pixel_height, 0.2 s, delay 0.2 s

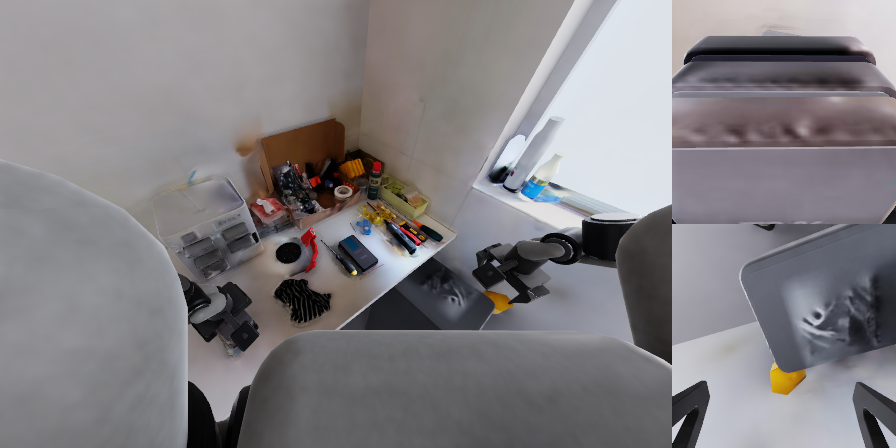R 399 482 264, 0 100 0, -34 0 94, 89. L -268 543 206, -15 98 12, -61 0 -79, 67. Base. Camera 620, 0 71 70, 100 0 0

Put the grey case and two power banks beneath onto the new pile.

R496284138 L227323063499499500482
